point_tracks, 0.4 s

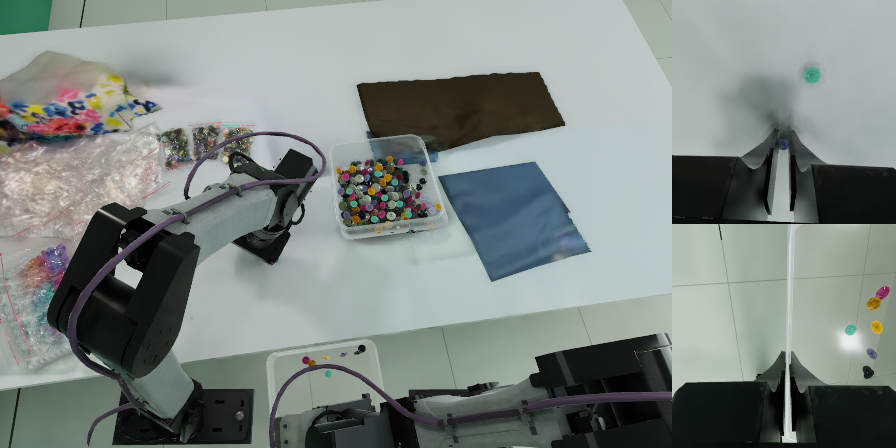R 9 323 764, -49 25 84, -10 -97 23, 2. L -126 52 828, -35 26 90, 42 -82 40, 9. Camera 1080, 2 -41 -91
0: (382.5, 427.1, 0.663)
1: (341.9, 425.8, 0.761)
2: (340.6, 411.5, 0.766)
10: (282.1, 237.7, 0.720)
11: (269.5, 246.2, 0.834)
12: (261.8, 260.0, 0.823)

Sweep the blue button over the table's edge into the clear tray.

0: (382.3, 427.0, 0.663)
1: (341.6, 422.8, 0.762)
2: (340.6, 410.0, 0.766)
10: (312.2, 261.1, 0.704)
11: (300.0, 266.1, 0.821)
12: (289.8, 279.3, 0.809)
